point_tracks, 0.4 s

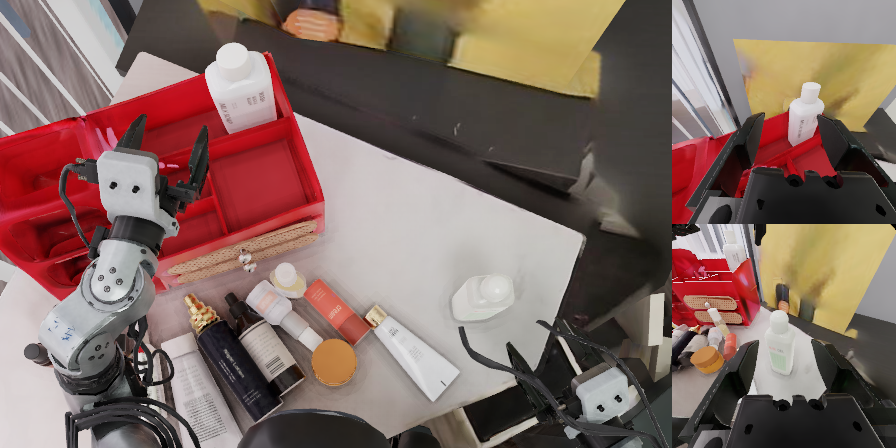R 225 127 780, -45 -79 43, 89 -42 16, 58. L -165 -94 707, 21 -90 37, 98 20 -5, 58. Camera 952, 0 -26 -97
0: (603.9, 437.2, 0.728)
1: (508.2, 354.2, 0.773)
2: (567.6, 322.9, 0.786)
10: (135.7, 238.9, 0.662)
11: (210.5, 138.1, 0.705)
12: (135.7, 122.9, 0.708)

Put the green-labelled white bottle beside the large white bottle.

0: (585.6, 423.1, 0.748)
1: (492.4, 344.0, 0.782)
2: (548.4, 310.6, 0.793)
10: (4.0, 295.0, 0.637)
11: (123.4, 212.9, 0.668)
12: (46.5, 168.3, 0.681)
